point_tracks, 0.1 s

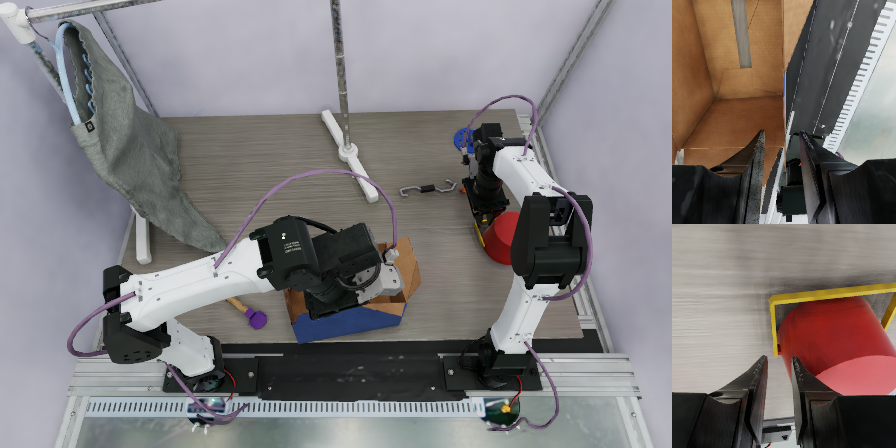R 362 -10 1016, 16 40 90, 98 -19 -9, 19. L -13 147 751, 32 41 86, 18 86 -48, 26. Camera 950, -2 -51 -86
0: (492.6, 197.2, 0.908)
1: (475.7, 221.3, 1.018)
2: (491.9, 218.2, 1.015)
10: (303.7, 286.8, 0.648)
11: (331.3, 317.2, 0.740)
12: (326.9, 293.2, 0.762)

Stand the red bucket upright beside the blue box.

0: (490.3, 200.2, 0.913)
1: (473.8, 225.4, 1.021)
2: (490.1, 222.1, 1.018)
10: (303.6, 283.9, 0.635)
11: (335.3, 313.9, 0.726)
12: (330.0, 289.5, 0.748)
